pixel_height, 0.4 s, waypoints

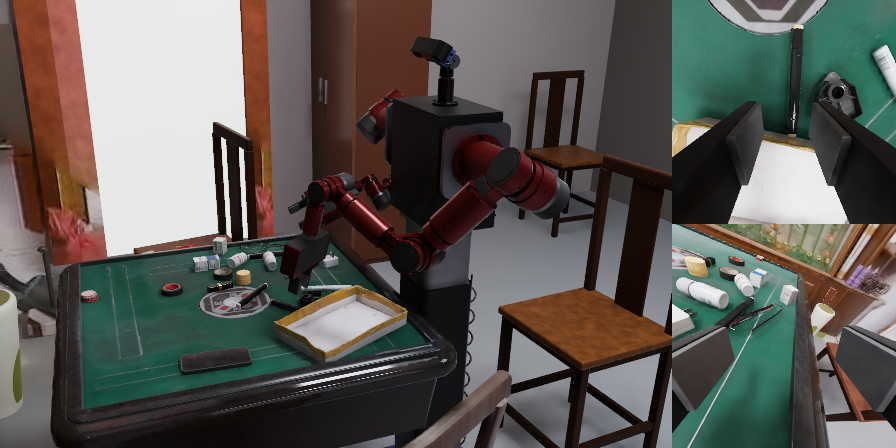R -129 756 2142, -88 37 -31, -43 -31 85, 78. L -97 757 1608, -20 97 15, 53 -2 85, 35. Camera 850, 0 34 94, 100 0 0

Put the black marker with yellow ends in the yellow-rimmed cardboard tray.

L294287074500505502501
